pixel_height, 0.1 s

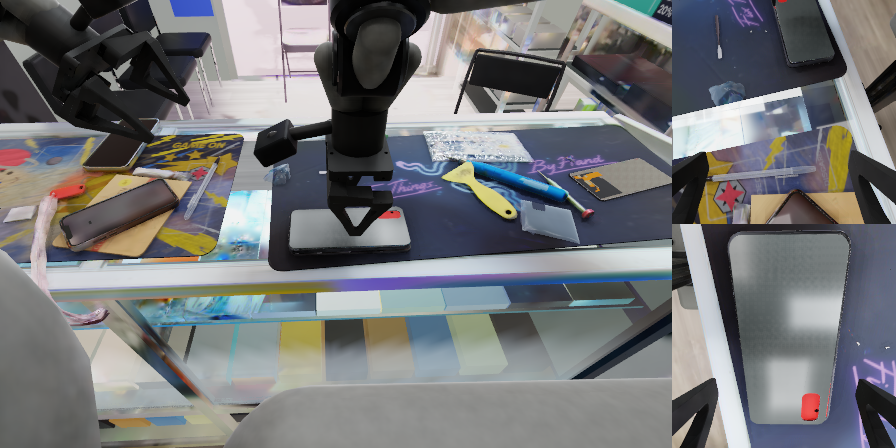R 22 292 310, -1 100 -1, -4 1 100, 86. L -216 209 384, 71 70 -11, -16 0 -99, 88. Base. Camera 356, 0 73 68, 100 0 0

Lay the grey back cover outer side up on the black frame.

R350196076501499499504 L163114147500500500501 B500500500
